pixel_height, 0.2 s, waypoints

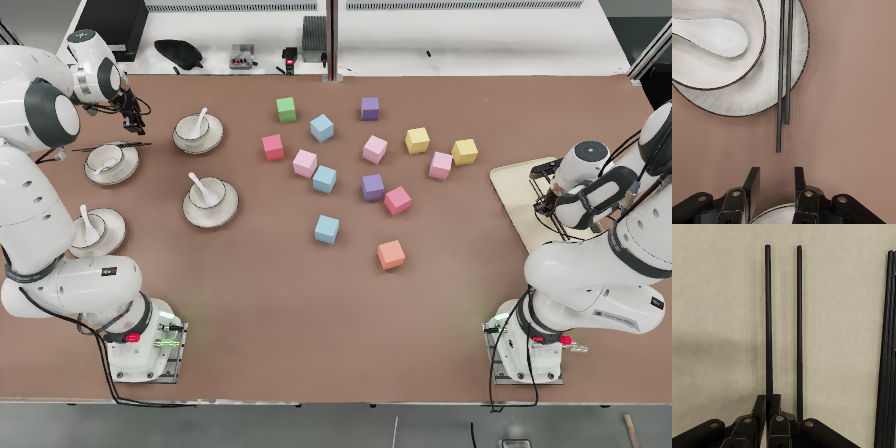R 688 1086 594, 20 98 5, 95 -21 24, 6. L -653 1006 874, -2 100 1, -17 -1 98, 29. Camera 1119, 0 89 45, 100 0 0

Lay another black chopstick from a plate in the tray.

R548211024500499500495 L142128109499503498501
